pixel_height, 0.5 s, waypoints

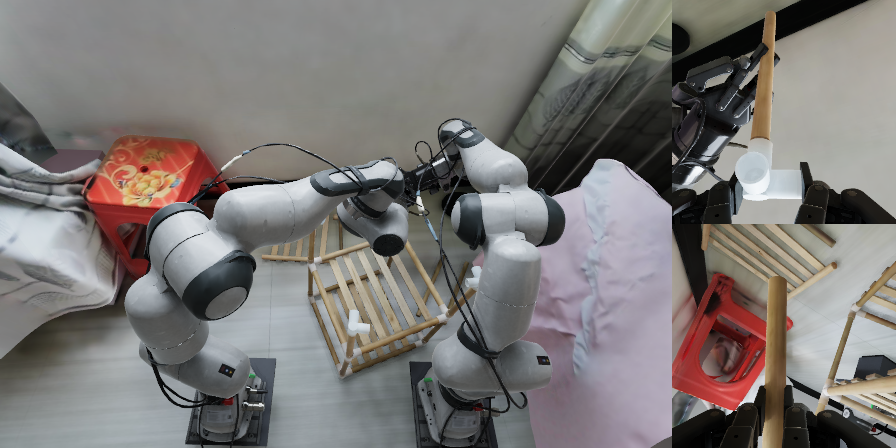R 196 983 760, -86 45 -22, 41 37 -83, 18. L 192 832 698, 18 42 89, -94 -20 28, 48. Camera 1345, 1 84 54, 100 -2 0

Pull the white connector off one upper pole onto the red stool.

R387195363500499501482 L396179528500500500460
